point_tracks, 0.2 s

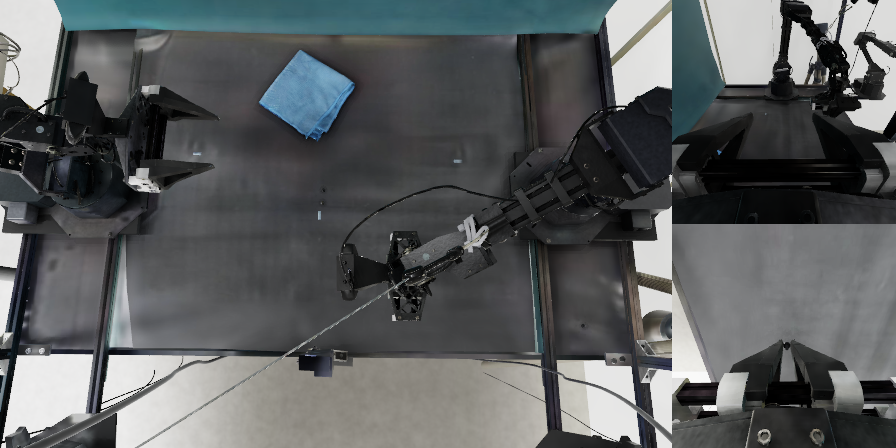R 121 105 861, 1 21 98, 0 -98 21, 7. L -188 -123 674, 100 3 0, -3 97 -23, 69. Camera 925, 0 -22 -98
0: (409.9, 273.3, 0.744)
1: (400.6, 287.4, 0.858)
2: (400.1, 273.1, 0.864)
10: (126.4, 138.1, 0.674)
11: (205.1, 169.3, 0.664)
12: (210.8, 112.8, 0.684)

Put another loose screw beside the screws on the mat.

0: (395.6, 251.5, 0.753)
1: (388.3, 267.4, 0.868)
2: (388.1, 254.7, 0.873)
10: (126.5, 138.1, 0.674)
11: (205.2, 169.2, 0.664)
12: (210.9, 112.8, 0.684)
